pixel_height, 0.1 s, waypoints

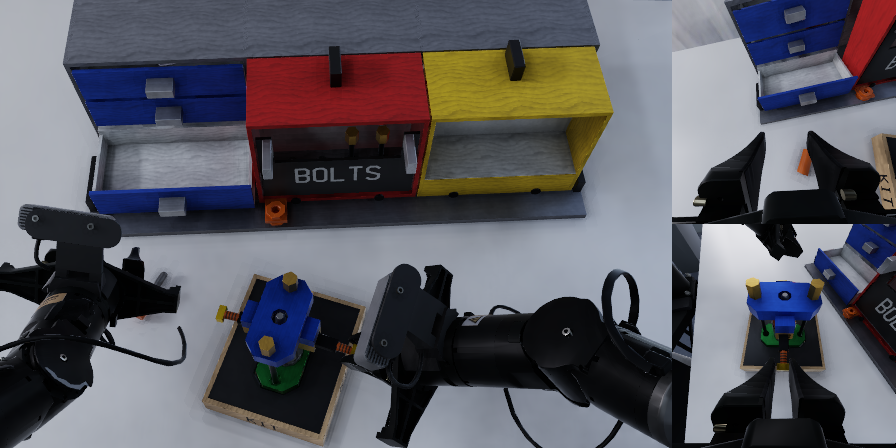R 24 650 221, -68 69 23, 31 -1 95, 14. L -231 658 326, -4 62 78, 98 17 -8, 45. Camera 755, 0 88 48, 100 0 0

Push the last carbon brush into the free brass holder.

R360351106500500500512 L110255097500502500501
